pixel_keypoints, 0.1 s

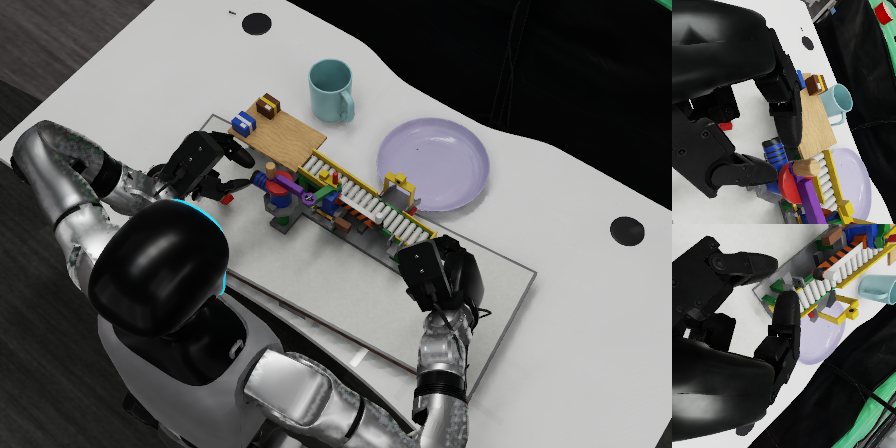R 107 54 1361, -72 -22 66, 56 -74 36, 18, tips -9 71 130, -7 99 128, -48 45 62. L -135 -76 1424, 85 28 44, -6 89 -46, 23, tips 6 -73 130, 7 -100 129, -40 -46 63. Camera 1383, 0 -50 -86

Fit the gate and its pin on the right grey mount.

R657598504587591511604557513t500500500i500500500 L338382501404450506409408508t500500500i500501500
